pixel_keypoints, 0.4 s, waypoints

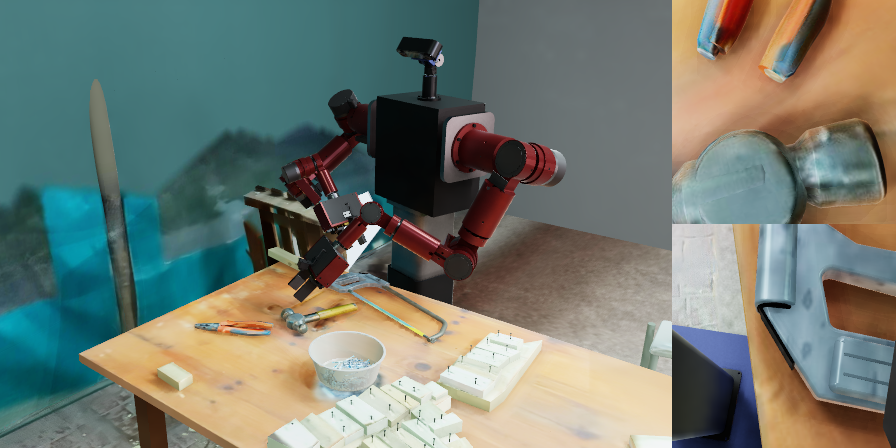R 57 56 1985, 42 89 -15, -74 24 -63, 48. L -99 170 1705, -69 72 7, -25 -33 91, 59. Camera 844, 0 -94 -34

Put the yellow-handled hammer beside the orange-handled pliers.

R483457526505506526490513530 L521535527488582515501597523
